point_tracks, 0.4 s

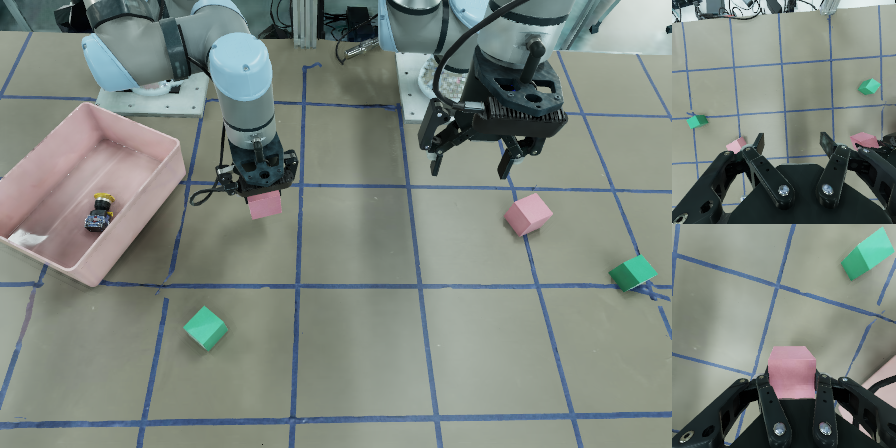R -139 -56 819, -5 50 87, -95 25 -20, 57. L 176 -67 581, -5 66 75, -100 -5 -2, 87. Camera 797, 6 -49 -87
0: (255.4, 153.7, 0.715)
1: (282.3, 189.4, 0.827)
2: (241.9, 199.1, 0.811)
10: (496.5, 94.8, 0.491)
11: (427.6, 172.1, 0.580)
12: (506.9, 175.9, 0.583)

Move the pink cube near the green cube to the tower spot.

0: (290.0, 233.7, 0.692)
1: (302.5, 264.1, 0.798)
2: (281.6, 264.8, 0.795)
10: (496.5, 94.8, 0.491)
11: (427.4, 172.1, 0.580)
12: (507.2, 175.9, 0.583)
